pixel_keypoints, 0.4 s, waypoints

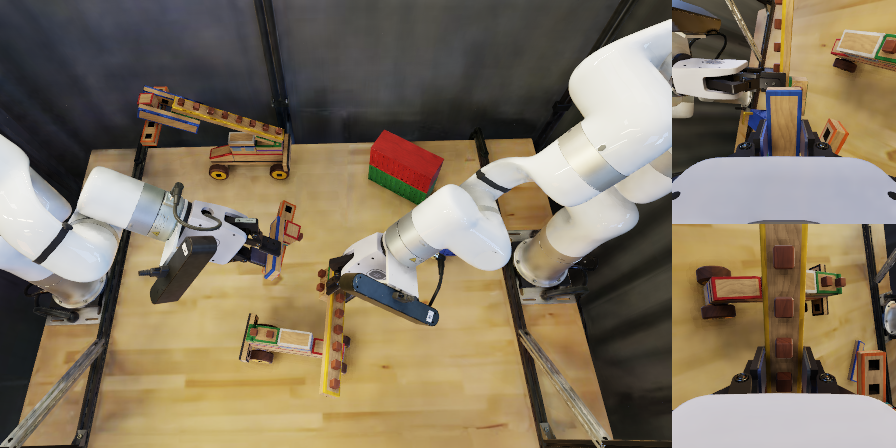R 7 125 821, -59 51 63, -81 -43 -41, 31. L -121 53 779, 82 35 46, -58 55 60, 31. Camera 988, -2 -44 -90

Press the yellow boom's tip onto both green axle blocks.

R532552492493602479478589480 L370509500428552496439534504
